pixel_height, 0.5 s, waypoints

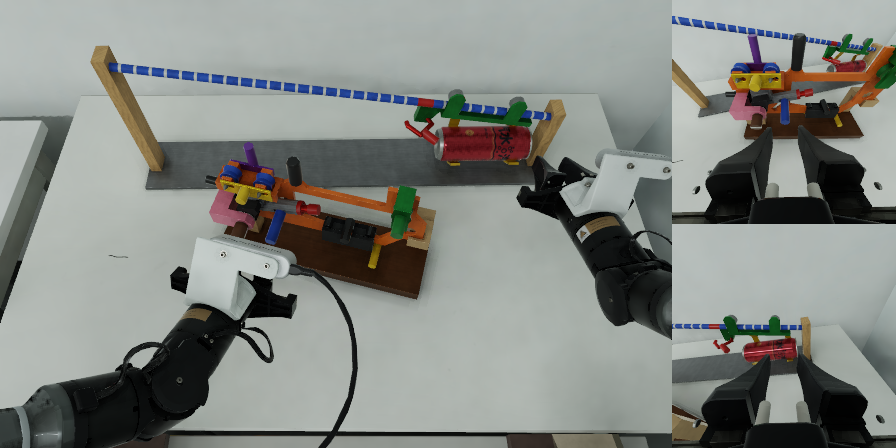R 286 552 404, -7 31 95, 99 17 2, 31. L -107 555 273, 23 49 84, 96 0 -27, 30. Camera 705, -1 87 50, 100 1 0

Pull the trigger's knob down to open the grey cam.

R550174142496501501499 L257258149500500500499
